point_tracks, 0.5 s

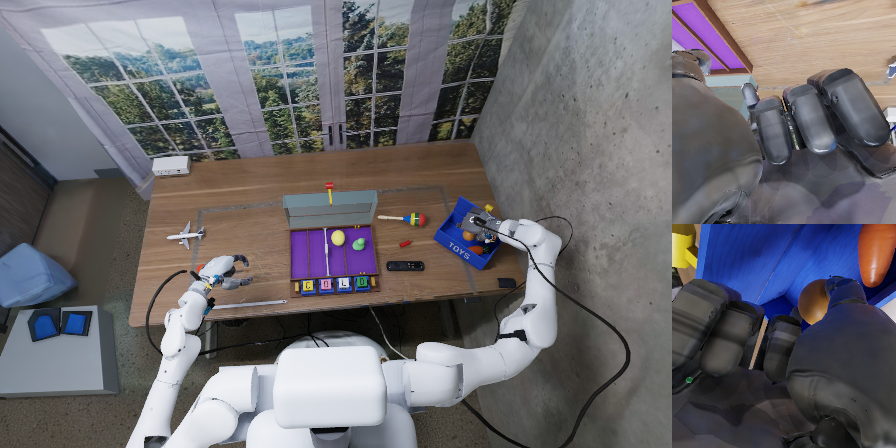R 504 32 1415, 37 20 91, 62 67 -41, 33, tips -45 -147 241, -44 -191 242, -15 -141 140, 8 -146 132, 23 -149 128. L -293 160 1253, 40 33 86, -35 -81 47, 40, tips -65 136 233, -64 184 233, -27 144 136, -6 144 133, 13 147 129. Camera 1353, 0 -51 -86
0: (469.9, 226.3, 1.307)
1: (466.3, 227.8, 1.426)
2: (477.3, 237.5, 1.404)
3: (-0.045, -0.147, 0.241)
4: (-0.044, -0.191, 0.242)
5: (-0.015, -0.141, 0.140)
6: (0.008, -0.146, 0.132)
7: (0.023, -0.149, 0.128)
10: (223.2, 264.1, 1.150)
11: (244.8, 264.9, 1.267)
12: (249.2, 280.8, 1.239)
13: (-0.065, 0.136, 0.233)
14: (-0.064, 0.184, 0.233)
15: (-0.027, 0.144, 0.136)
16: (-0.006, 0.144, 0.133)
17: (0.013, 0.147, 0.129)

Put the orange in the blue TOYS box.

0: (468.7, 225.3, 1.304)
1: (468.3, 229.5, 1.418)
2: (472.4, 233.2, 1.410)
4: (-0.044, -0.190, 0.242)
10: (223.3, 264.1, 1.150)
11: (244.8, 264.6, 1.268)
12: (249.3, 281.2, 1.238)
13: (-0.064, 0.137, 0.233)
14: (-0.064, 0.183, 0.232)
